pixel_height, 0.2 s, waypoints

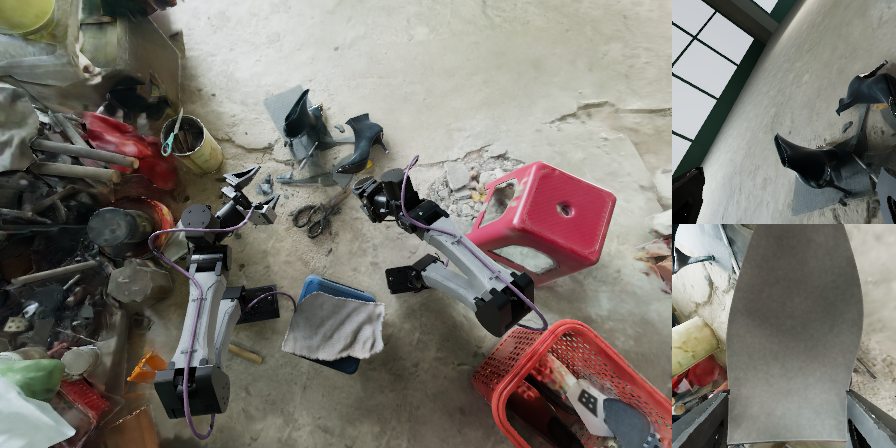R 131 813 245, -54 76 36, 49 63 -60, 57. L -122 683 238, 66 10 75, 40 80 -46, 90. Camera 1000, 7 98 20, 100 -7 0

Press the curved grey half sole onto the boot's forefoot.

R351196230514480527493 L274185314516517507500
